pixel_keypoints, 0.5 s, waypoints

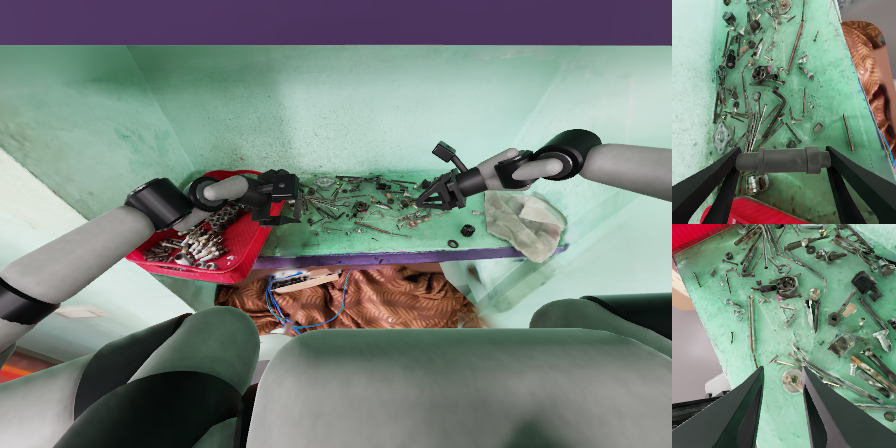R 218 -59 534, -69 29 66, 49 -48 73, 33. L -91 -43 495, 68 17 71, -6 98 -18, 70. Base. Camera 432, 1 -69 -72

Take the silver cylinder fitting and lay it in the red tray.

R664417547619474553618456555 L390435497431503487439460525 B500500500
